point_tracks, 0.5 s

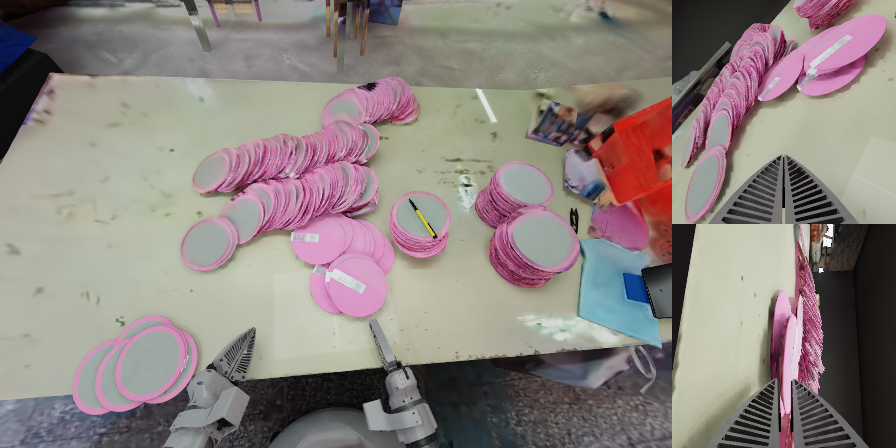R 100 266 694, -31 -75 59, -6 -60 -80, 12. L -205 260 636, 20 -51 84, 59 74 32, 0. Base. Camera 777, 2 -45 -89
0: (394.7, 376.5, 0.623)
1: (374.3, 328.2, 0.706)
2: (375.0, 324.5, 0.681)
10: (222.0, 384.4, 0.535)
11: (252.8, 335.9, 0.639)
12: (247.0, 330.7, 0.632)
base: (0.000, 0.000, 0.000)

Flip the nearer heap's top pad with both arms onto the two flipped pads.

0: (393.2, 373.8, 0.626)
1: (373.0, 326.1, 0.709)
2: (373.7, 322.3, 0.684)
10: (276.8, 339.5, 0.573)
11: (300.8, 300.6, 0.673)
12: (294.3, 296.1, 0.671)
